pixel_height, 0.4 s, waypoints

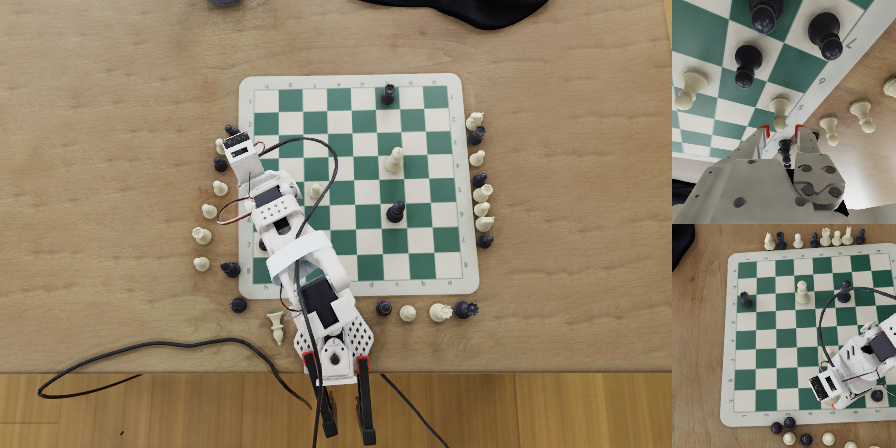R -107 675 195, -20 90 39, -90 -2 -43, 23. Camera 715, 1 98 21, 100 -1 0

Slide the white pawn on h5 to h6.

R260190037499500499501
